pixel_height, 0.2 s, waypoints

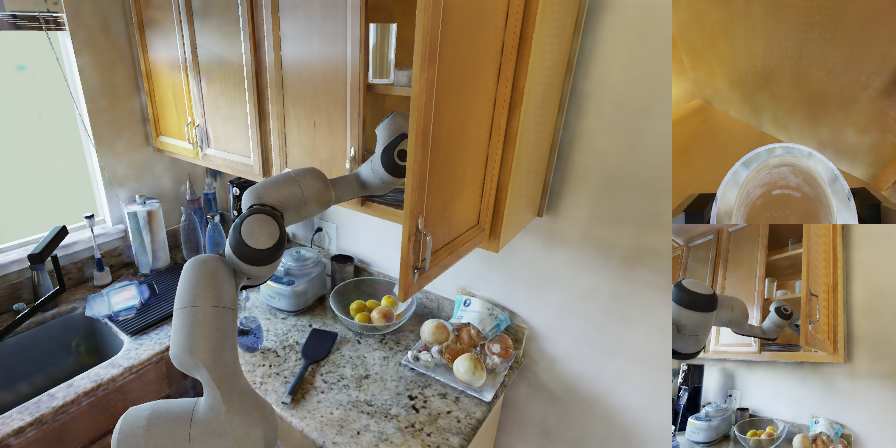R 342 360 1029, 78 61 -13, -13 -5 -99, 71. Camera 938, 0 40 92, 100 0 0

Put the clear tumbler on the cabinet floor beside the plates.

R474190583505500500493
